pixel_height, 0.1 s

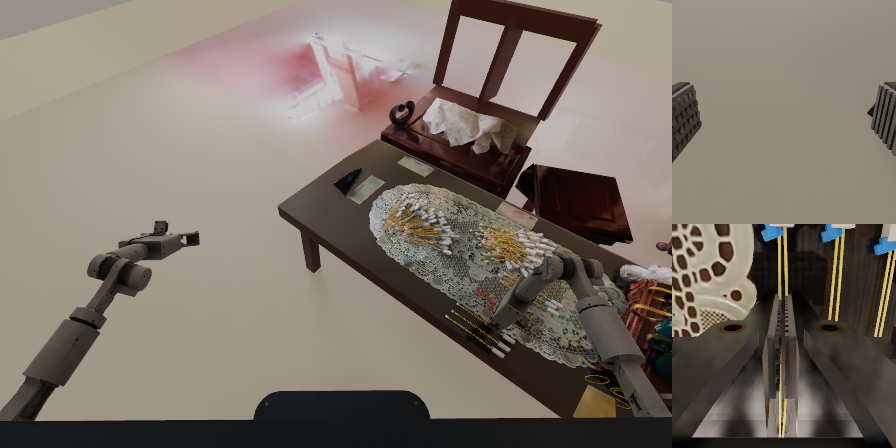R 426 892 327, 0 100 0, -65 0 -76, 2. L -452 735 534, -3 69 72, 100 2 2, 81. Base. Camera 912, -1 79 61, 100 1 0

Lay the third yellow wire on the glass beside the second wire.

R491326016500500500518 L181235177500500500500 B500500500
